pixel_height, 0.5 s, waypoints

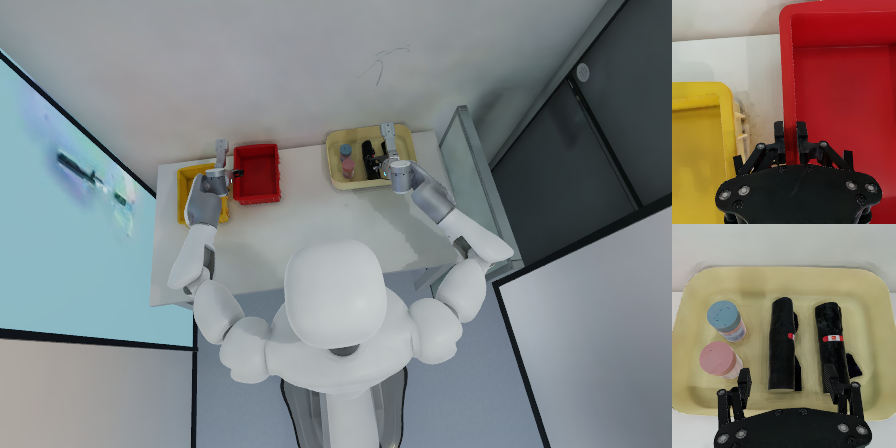R 144 1055 692, -15 67 73, 98 0 20, 69. L -419 1167 698, -6 78 63, 99 0 10, 11. Camera 1242, -1 93 38, 100 1 0

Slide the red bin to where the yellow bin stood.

R379156187500500500501 L234172073502501501519
